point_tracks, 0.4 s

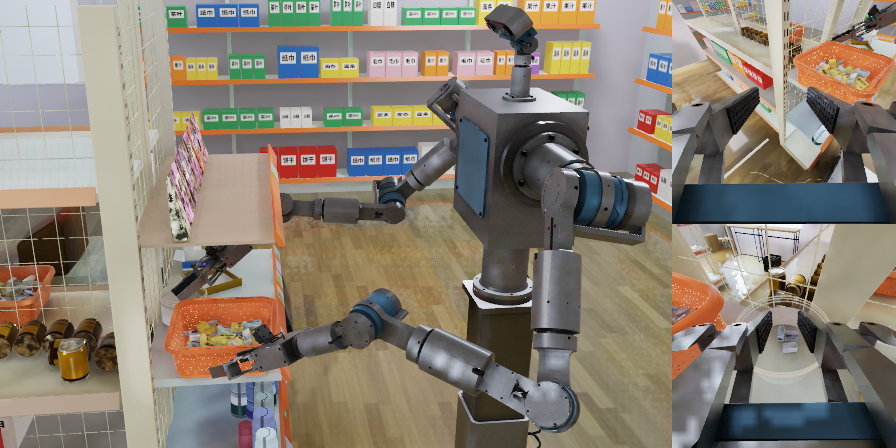R -400 178 1892, -72 65 -23, -52 -30 80, 34. L -207 270 1411, -67 28 68, 63 -26 73, 63. Base. Camera 886, 0 -94 -34
0: (216.1, 262.2, 1.919)
1: (184.3, 297.2, 1.870)
2: (176.9, 289.3, 1.913)
10: (266.5, 354.6, 1.329)
11: (243.8, 356.1, 1.442)
12: (212.1, 373.5, 1.381)
base: (0.000, 0.000, 0.000)

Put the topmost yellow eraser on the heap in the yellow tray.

0: (235.3, 245.5, 1.921)
1: (203.0, 278.7, 1.870)
2: (195.5, 271.5, 1.915)
10: (266.5, 354.6, 1.329)
11: (243.7, 356.2, 1.441)
12: (212.2, 373.4, 1.381)
base: (0.000, 0.000, -0.001)
